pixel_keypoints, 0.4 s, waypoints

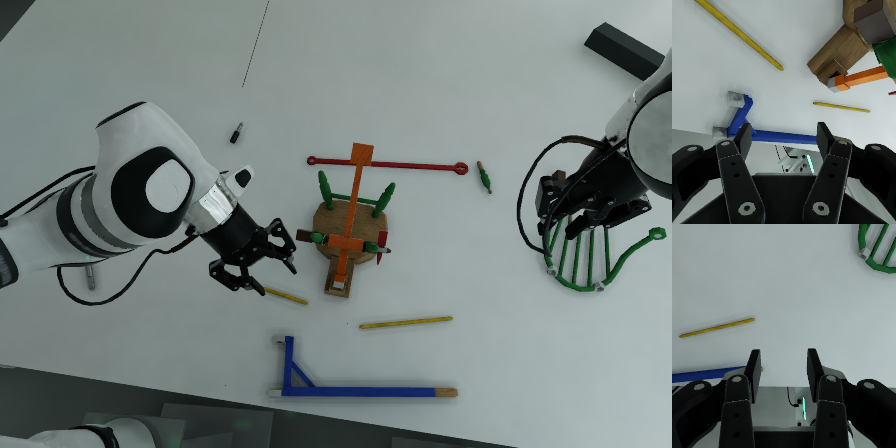R 332 8 544, -7 56 82, 98 17 -3, 39. L -104 98 640, 45 67 59, 83 -56 -1, 64. Camera 756, 1 -45 -89

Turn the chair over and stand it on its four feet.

R863441390767511425814518425 L418509478468564501420592496
